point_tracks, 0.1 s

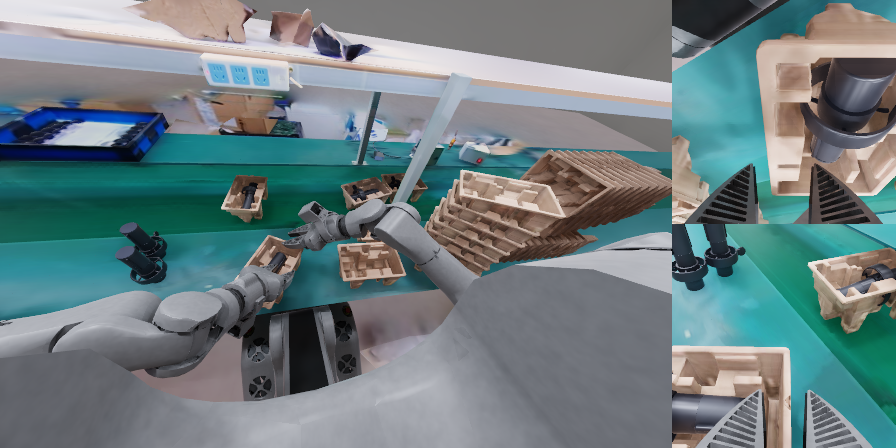R -162 52 667, -77 19 61, 33 -70 64, 35. L -162 144 593, 13 -1 99, -94 -33 12, 47. Base. Head -14 51. Camera 704, 12 -64 -76
0: (313.4, 233.5, 0.594)
1: (285.2, 245.3, 0.650)
2: (292.8, 233.4, 0.685)
10: (263.5, 283.3, 0.474)
11: (273.4, 267.2, 0.597)
12: (293.1, 275.0, 0.588)
base: (0.000, 0.000, 0.000)
head: (-0.247, 0.886)

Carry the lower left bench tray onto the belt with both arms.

0: (310.7, 238.2, 0.617)
1: (283.8, 249.2, 0.673)
2: (291.1, 237.7, 0.707)
10: (267.9, 283.4, 0.503)
11: (276.5, 267.7, 0.625)
12: (295.3, 275.2, 0.618)
head: (-0.247, 0.884)
